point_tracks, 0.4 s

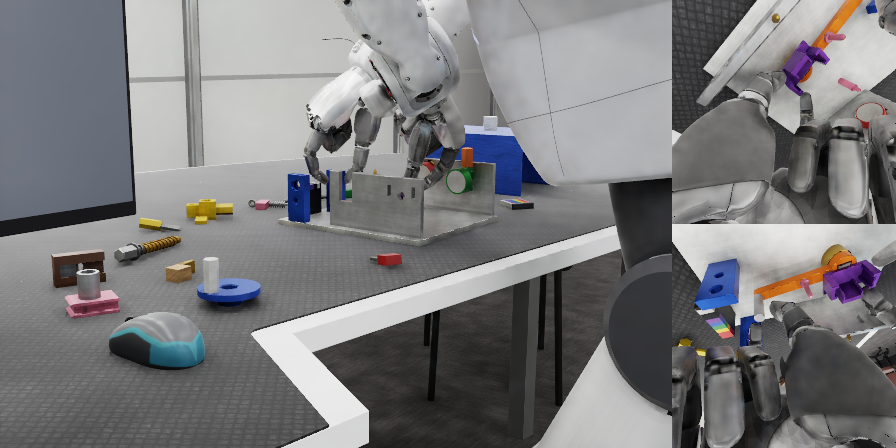R 0 -69 1259, 0 98 20, 100 0 1, 25, tips -51 -79 195, -48 -112 195, -28 -79 94, -8 -80 88, 11 -86 81. L 110 -52 1199, -41 80 43, 51 -19 84, 27, tips -49 81 190, -48 117 191, -26 85 90, -5 87 85, 13 92 75. Camera 251, 0 -98 -20
0: (336.3, 100.2, 1.235)
1: (321.7, 178.9, 1.259)
2: (350.9, 178.9, 1.260)
3: (-0.051, -0.079, 0.195)
4: (-0.048, -0.112, 0.195)
5: (-0.028, -0.079, 0.094)
6: (-0.008, -0.080, 0.088)
7: (0.011, -0.086, 0.081)
10: (449.5, 118.4, 1.148)
11: (417.9, 186.4, 1.219)
12: (404.0, 191.3, 1.180)
13: (-0.049, 0.081, 0.190)
14: (-0.048, 0.117, 0.191)
15: (-0.026, 0.085, 0.090)
16: (-0.005, 0.087, 0.085)
17: (0.013, 0.092, 0.075)

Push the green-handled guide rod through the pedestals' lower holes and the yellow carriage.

0: (336.9, 96.8, 1.233)
1: (320.6, 175.8, 1.257)
2: (353.4, 175.6, 1.257)
3: (-0.052, -0.078, 0.196)
4: (-0.048, -0.113, 0.195)
10: (451.2, 116.6, 1.146)
11: (420.2, 184.6, 1.220)
12: (404.9, 189.9, 1.176)
13: (-0.050, 0.080, 0.190)
14: (-0.048, 0.118, 0.191)
